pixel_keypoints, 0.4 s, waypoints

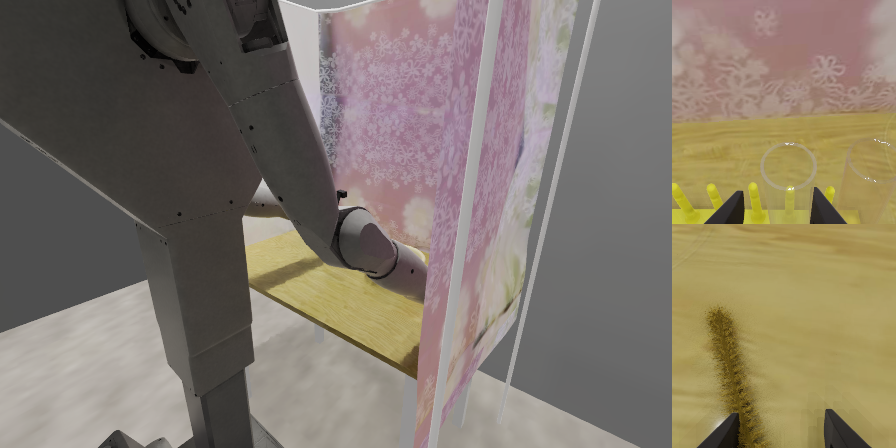R 402 243 1076, 49 18 86, 84 18 -51, 40. L 62 -30 1421, 72 12 68, 64 27 -72, 31. Base. Camera 610, 0 -94 -34

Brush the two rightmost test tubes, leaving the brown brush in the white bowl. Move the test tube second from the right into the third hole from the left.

R614610506617607496623610516 L496484498517490506514489490 B500500500
